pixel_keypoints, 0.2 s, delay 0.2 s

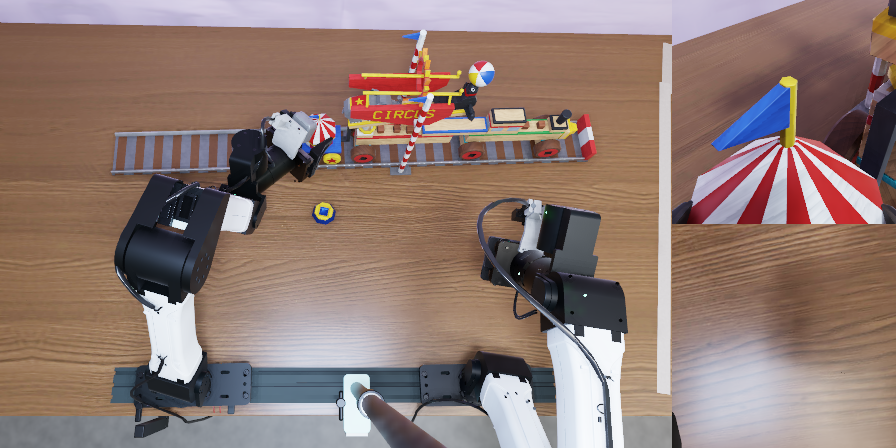R 284 52 767, 4 -14 99, 99 16 -2, 70. L -39 -178 912, 65 -60 47, 73 66 -17, 62. Camera 912, 2 -28 -96

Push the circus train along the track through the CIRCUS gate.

R701574500647541500698554500 L454413502510380503481344501
